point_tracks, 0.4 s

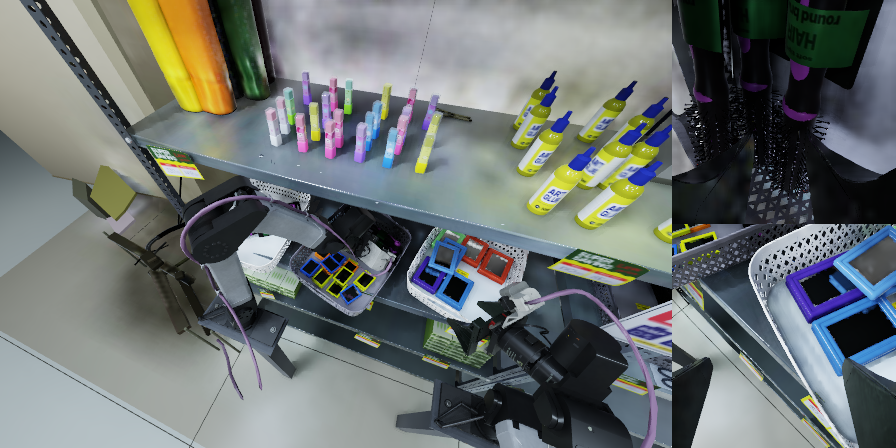R 291 196 556, -40 -46 79, 91 -32 27, 86. L 69 42 810, 49 10 87, -45 88 15, 33. Camera 700, 0 -62 -79
0: (520.8, 361.1, 0.461)
1: (448.6, 323.0, 0.542)
2: (485.5, 302.9, 0.570)
10: (339.8, 234.6, 0.706)
11: (353.7, 244.0, 0.814)
12: (361.3, 229.7, 0.806)

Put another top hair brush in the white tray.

0: (520.8, 361.1, 0.461)
1: (448.4, 323.0, 0.542)
2: (485.5, 302.8, 0.570)
10: (342.5, 236.9, 0.723)
11: (356.6, 248.3, 0.827)
12: (365.2, 235.3, 0.819)
